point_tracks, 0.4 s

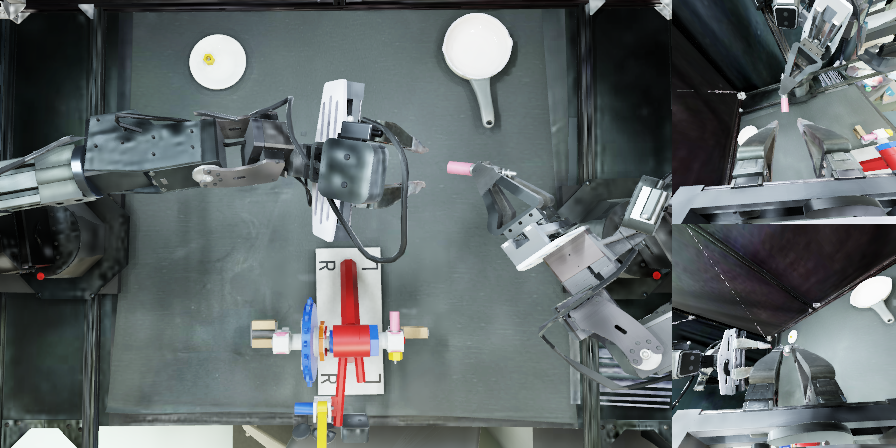R 159 -55 497, -49 -81 33, 59 -3 80, 11. L 86 -61 503, 91 2 41, -9 98 15, 29. Camera 832, -1 -6 -100
0: (559.9, 266.7, 0.458)
1: (481.8, 170.8, 0.485)
2: (491.4, 172.4, 0.509)
10: (311.5, 157.9, 0.454)
11: (413.1, 189.6, 0.507)
12: (418.6, 144.0, 0.499)

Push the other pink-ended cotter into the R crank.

0: (555.6, 267.3, 0.460)
1: (480.4, 171.8, 0.492)
2: (487.1, 172.7, 0.508)
10: (315.5, 155.0, 0.452)
11: (417.3, 186.5, 0.505)
12: (422.6, 140.7, 0.498)
